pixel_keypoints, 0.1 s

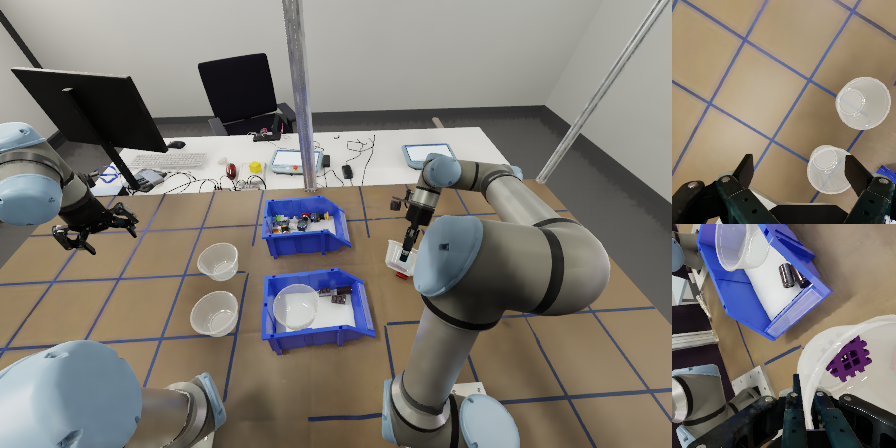R 211 104 855, -29 94 16, 35 -6 94, 7. L -565 52 705, -2 64 76, 82 -43 38, 90. Camera 901, 0 -68 -74

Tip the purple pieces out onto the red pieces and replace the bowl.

R580494527568549513568549503 L250483500
